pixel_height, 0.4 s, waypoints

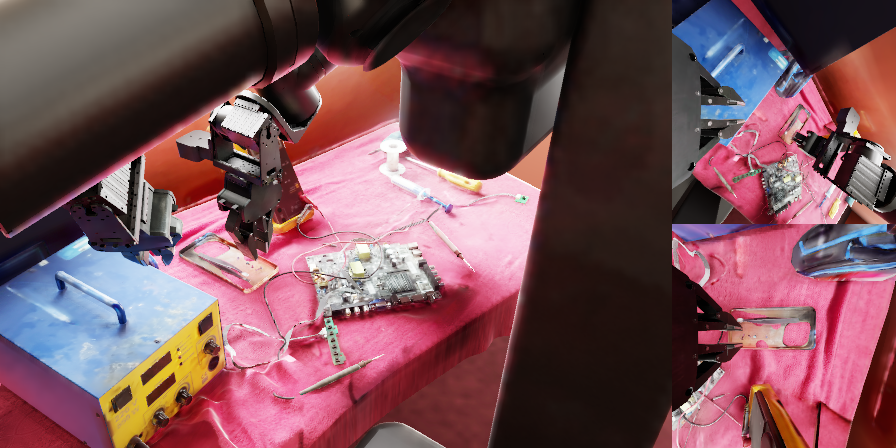R -130 628 819, 1 100 0, 60 -1 80, 18. L -218 476 612, -1 86 51, 100 -1 4, 20. Camera 677, 0 58 81, 100 0 0

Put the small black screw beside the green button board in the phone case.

R262229094500500500532 L155253200500500500499
